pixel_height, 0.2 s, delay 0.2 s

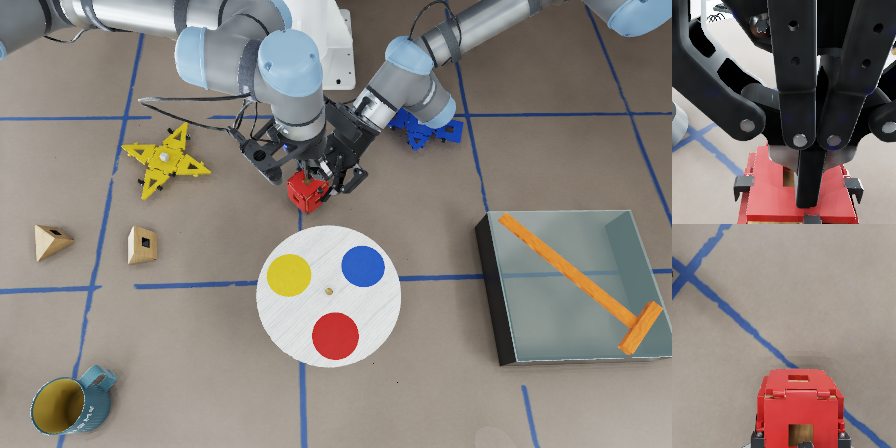R -15 710 428, 8 99 8, -69 0 73, 0. L -10 770 428, -57 61 -54, -69 0 72, 64. Camera 819, 4 91 41, 100 -5 0

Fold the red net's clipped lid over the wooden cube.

R312173106499500501499 L313188049500500500459
